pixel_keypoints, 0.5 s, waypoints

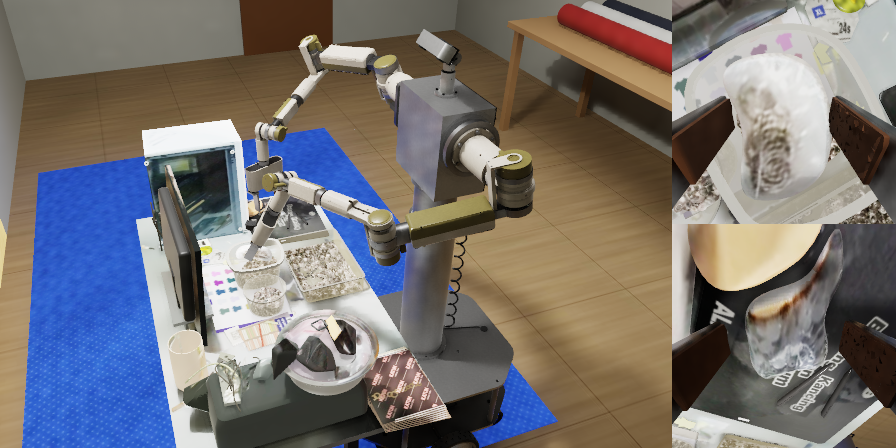R -256 -77 2333, 2 84 55, 72 -39 58, 84. L -265 79 1981, -45 69 56, 15 -56 81, 71. Camera 1308, 0 -83 -56

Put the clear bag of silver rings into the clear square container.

R430428501421478501443463501 L434520519423547517416569521
